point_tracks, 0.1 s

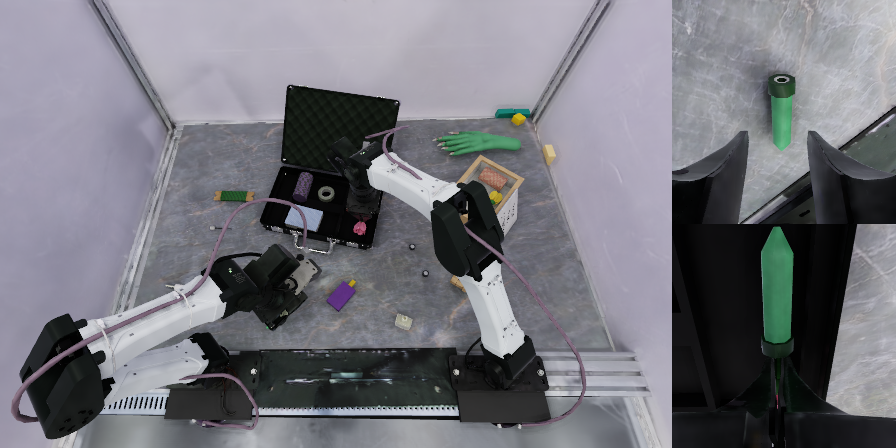R 71 -25 948, 13 21 97, 97 18 -17, 4. L -133 198 828, 25 29 92, 65 65 -39, 42. Camera 859, -3 -49 -87
0: (360.6, 202.1, 0.832)
1: (359.0, 213.6, 0.950)
2: (368.0, 215.2, 0.946)
10: (252.4, 306.9, 0.717)
11: (285.2, 321.8, 0.815)
12: (269.1, 301.4, 0.840)

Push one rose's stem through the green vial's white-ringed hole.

0: (361.2, 204.5, 0.845)
1: (359.2, 215.5, 0.963)
2: (366.7, 216.9, 0.960)
10: (255.6, 308.3, 0.729)
11: (288.4, 322.5, 0.827)
12: (272.6, 302.3, 0.851)
